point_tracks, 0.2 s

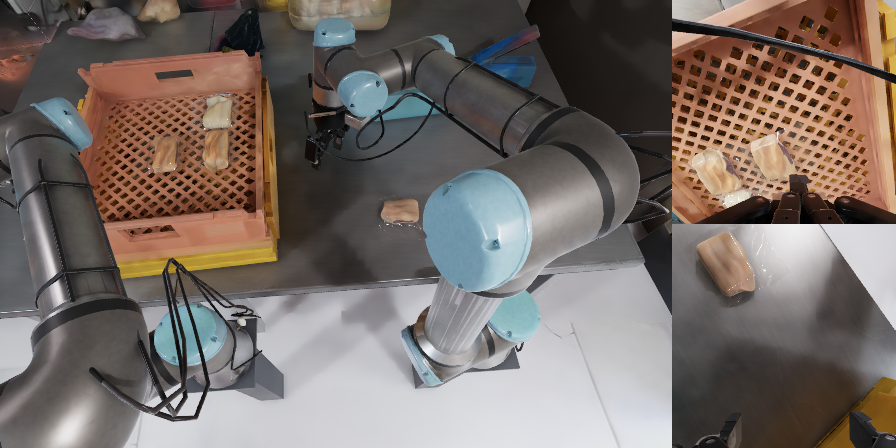R -22 -161 944, -7 60 79, -55 64 -53, 87. L -530 -152 777, 14 -1 99, -97 -20 14, 0. Camera 942, -2 -48 -88
0: (329.6, 118.0, 0.849)
1: (338.9, 146.6, 0.973)
2: (314.2, 170.7, 0.916)
10: (16.0, 135.6, 0.658)
11: (69.0, 147.8, 0.779)
12: (77.8, 149.5, 0.776)

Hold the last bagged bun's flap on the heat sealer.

0: (367.3, 143.3, 0.893)
1: (366.5, 166.2, 1.019)
2: (361.6, 195.5, 0.953)
10: (15.8, 135.8, 0.658)
11: (68.9, 148.0, 0.779)
12: (77.8, 149.7, 0.776)
